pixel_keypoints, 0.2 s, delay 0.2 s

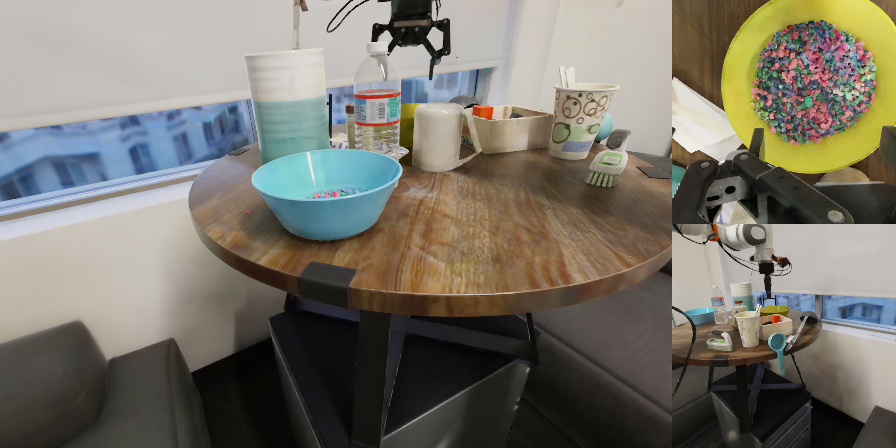R 145 -290 668, 5 87 48, 97 6 -22, 81. Camera 193, -6 -88 -47

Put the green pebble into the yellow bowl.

R574174496545282496599279490
